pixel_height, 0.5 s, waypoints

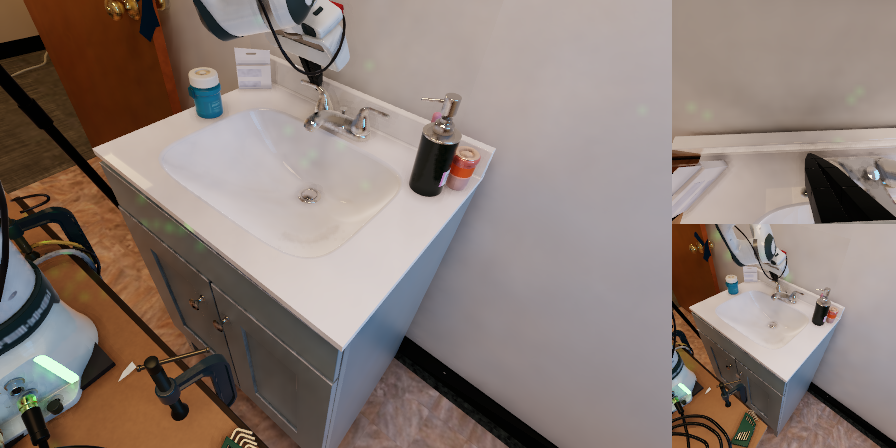R -15 371 809, 26 91 33, 78 0 -63, 0. Camera 432, 5 71 70, 100 -7 0

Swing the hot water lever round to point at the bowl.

R308087062500500500500
